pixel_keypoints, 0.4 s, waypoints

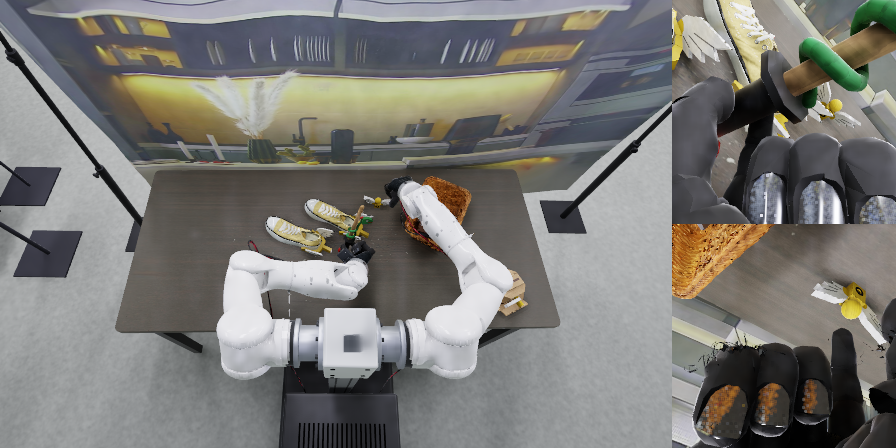R 212 -88 1408, -32 56 76, -6 79 -60, 27, tips 2 -138 202, 4 -170 195, 2 -128 109, 15 -127 98, 24 -125 89. L 39 73 1363, -66 -36 66, 75 -37 55, 19, tips -10 145 189, -4 166 184, -18 123 105, -6 123 92, 0 126 80. Camera 1347, 2 -47 -88

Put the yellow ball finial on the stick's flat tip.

R567440565554456565553466573t500500500l500500500 L534550500512528496509531504t500500500r500500500l500500500
